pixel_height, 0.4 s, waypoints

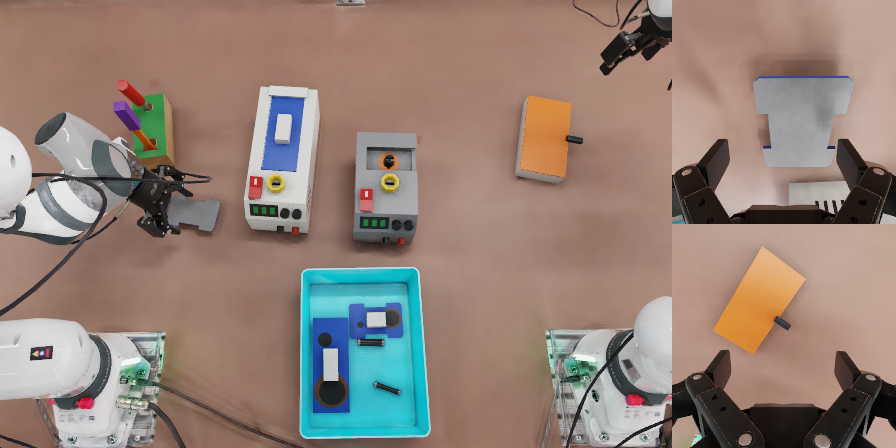R 543 773 582, 0 100 0, 93 0 37, 87. L -357 1005 367, 35 93 -8, 19 2 98, 88. Camera 1054, -1 95 32, 100 1 0

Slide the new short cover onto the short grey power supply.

R625065281500500500501 L189210041501498498500
